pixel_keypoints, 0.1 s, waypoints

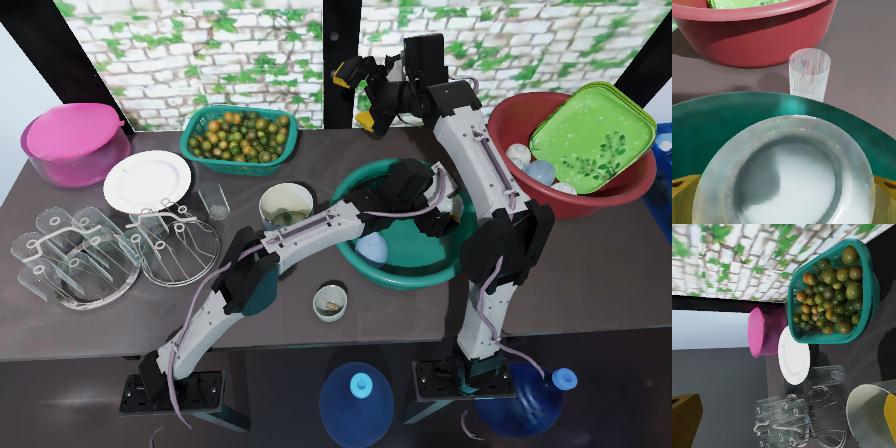R 30 -257 759, -74 -21 64, 46 54 71, 94. L 245 -43 842, 80 -4 60, 39 79 -47, 77. Camera 854, 0 -55 -84

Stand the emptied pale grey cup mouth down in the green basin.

R564312501502279500526343501 L574475493619488499606459477
